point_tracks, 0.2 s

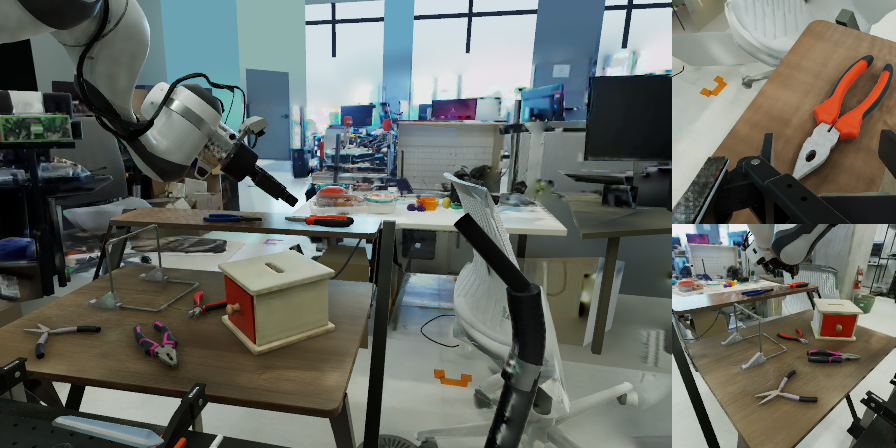R -100 -55 994, 74 54 39, 31 24 -92, 77. Camera 373, 0 -97 -25
0: (246.6, 167.3, 0.946)
1: (286.4, 195.2, 1.038)
2: (295.8, 203.7, 0.949)

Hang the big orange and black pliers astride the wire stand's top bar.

0: (243.8, 169.5, 0.949)
1: (284.1, 197.2, 1.040)
2: (293.3, 205.2, 0.952)
